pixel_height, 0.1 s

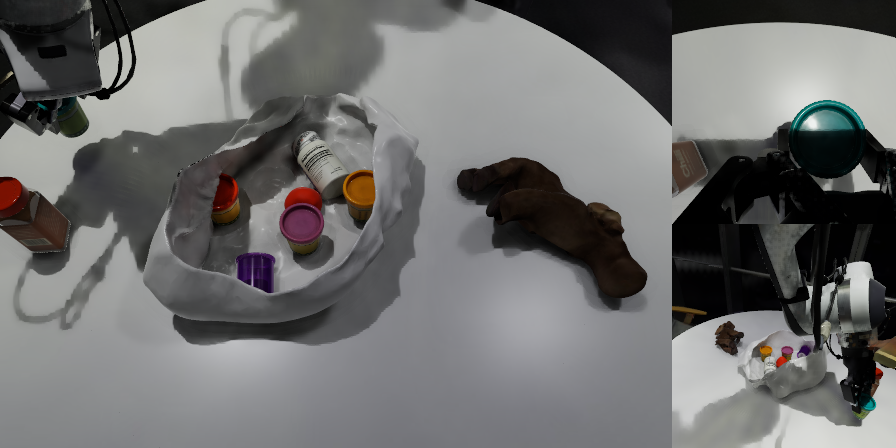R -330 477 404, -36 92 16, 36 -2 93, 50. Camera 563, 0 89 46, 100 0 0

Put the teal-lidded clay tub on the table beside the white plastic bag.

R066124065499499502460
